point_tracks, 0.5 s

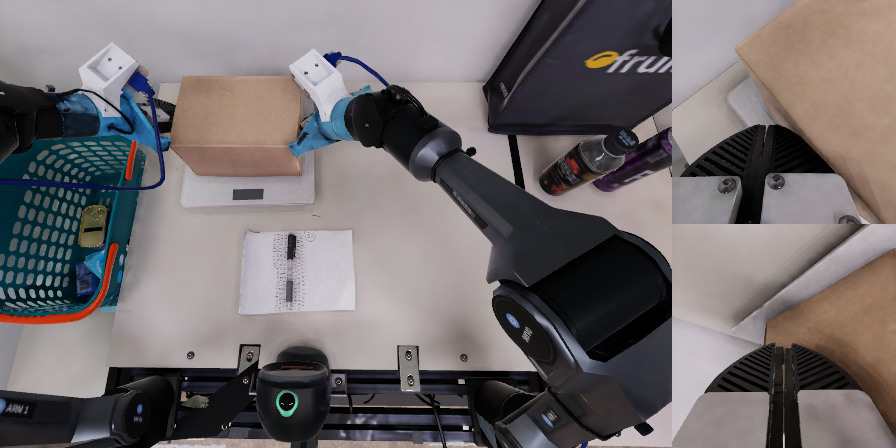R -44 -190 570, -42 -27 86, -75 64 -17, 0. L -297 -203 567, 38 -33 86, 76 64 -9, 0. Camera 583, -1 -28 -96
0: (340.8, 120.2, 0.466)
1: (316.5, 118.3, 0.572)
2: (308.3, 124.6, 0.568)
10: (108.4, 115.3, 0.463)
11: (178.7, 117.2, 0.566)
12: (171.0, 110.6, 0.568)

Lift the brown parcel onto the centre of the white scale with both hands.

0: (361.2, 123.7, 0.453)
1: (333.1, 117.7, 0.557)
2: (318.6, 129.0, 0.551)
10: (70.4, 113.5, 0.455)
11: (155.3, 121.7, 0.554)
12: (143.4, 110.3, 0.560)
